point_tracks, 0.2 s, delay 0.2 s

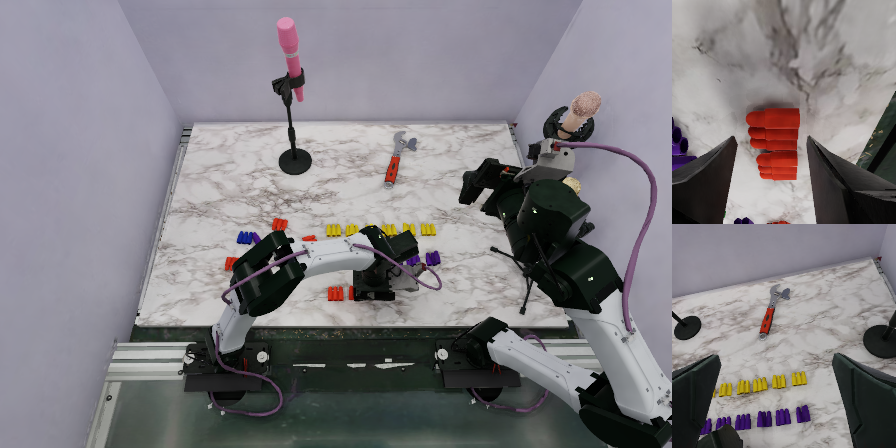R 288 -86 683, 3 -77 63, 98 14 13, 87. L 63 172 965, 8 50 86, -1 86 -50, 51. Camera 947, 0 -51 -86
0: (508.1, 228.1, 0.607)
1: (463.9, 173.3, 0.676)
2: (517.0, 182.3, 0.690)
10: (358.7, 271.3, 0.862)
11: (360.2, 302.3, 0.947)
12: (359.7, 276.5, 0.983)

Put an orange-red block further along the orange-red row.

0: (508.2, 228.1, 0.607)
1: (464.0, 173.2, 0.676)
2: (517.2, 182.3, 0.690)
10: (342.7, 251.8, 0.841)
11: (348.9, 287.8, 0.923)
12: (346.1, 255.6, 0.967)
